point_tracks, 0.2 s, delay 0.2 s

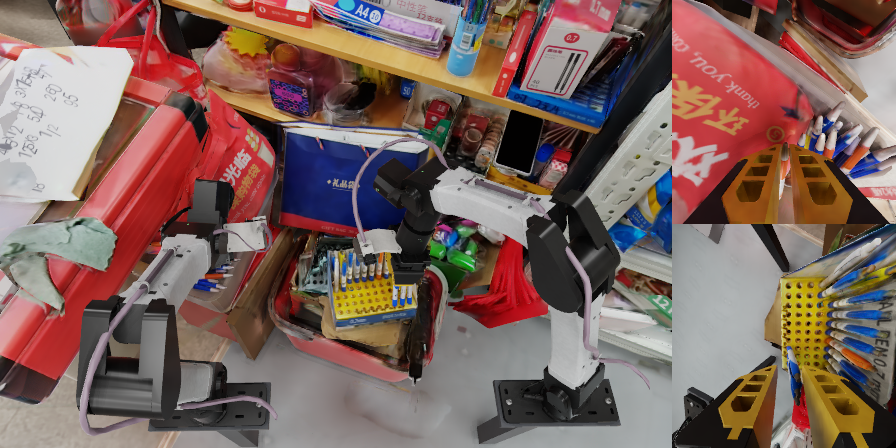R 114 96 965, -23 73 65, -19 -69 70, 24. L -240 32 995, -18 2 98, 16 99 1, 6. Camera 959, 0 -49 -87
0: (416.3, 229.2, 0.887)
1: (398.8, 283.2, 0.950)
2: (392.6, 265.8, 0.981)
10: (210.5, 240.8, 0.877)
11: (215.2, 246.7, 0.995)
12: (213.0, 233.4, 0.995)

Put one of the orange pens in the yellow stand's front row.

0: (417.2, 228.8, 0.885)
1: (399.4, 282.8, 0.948)
2: (393.3, 265.2, 0.979)
10: (210.1, 239.4, 0.875)
11: (215.0, 243.5, 0.993)
12: (213.1, 232.9, 0.992)
